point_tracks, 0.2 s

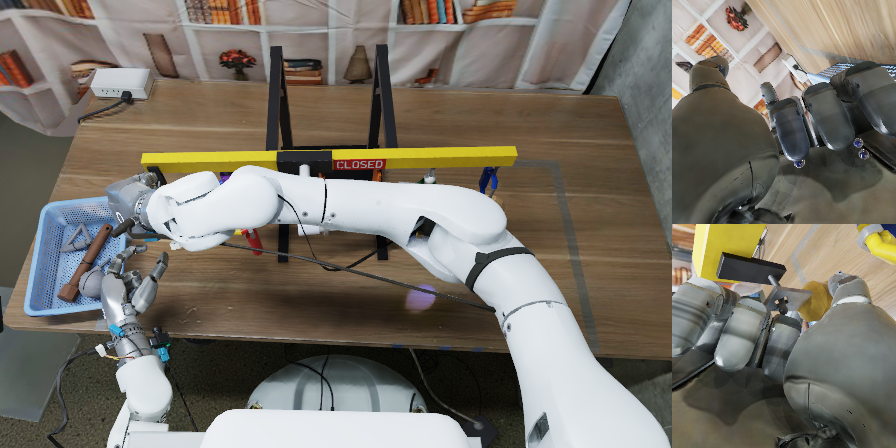R -297 -33 858, 10 -36 93, 99 10 -7, 34, tips -57 -139 236, -56 -183 235, -27 -142 137, -6 -144 132, 16 -145 128. L -359 60 973, 44 -64 62, -89 -25 38, 41, tips -51 144 228, -50 195 228, -21 153 128, -1 156 123, 20 157 118. Camera 1015, 0 -50 -87
0: (131.8, 230.9, 0.747)
1: (150.3, 203.4, 0.860)
2: (180.1, 206.5, 0.857)
3: (-0.057, -0.139, 0.236)
4: (-0.056, -0.183, 0.235)
5: (-0.027, -0.142, 0.137)
6: (-0.006, -0.144, 0.132)
7: (0.016, -0.145, 0.128)
10: (109.8, 299.5, 0.899)
11: (142.6, 250.3, 0.985)
12: (165.9, 258.7, 0.962)
13: (-0.051, 0.144, 0.228)
14: (-0.050, 0.195, 0.228)
15: (-0.021, 0.153, 0.128)
16: (-0.001, 0.156, 0.123)
17: (0.020, 0.157, 0.118)

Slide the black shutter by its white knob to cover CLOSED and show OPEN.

0: (131.8, 230.9, 0.747)
1: (154.3, 203.8, 0.860)
2: (176.3, 206.1, 0.857)
3: (-0.057, -0.138, 0.236)
4: (-0.055, -0.182, 0.235)
10: (109.8, 299.4, 0.899)
11: (142.2, 250.1, 0.985)
12: (166.4, 258.7, 0.961)
14: (-0.050, 0.194, 0.228)
15: (-0.021, 0.153, 0.127)
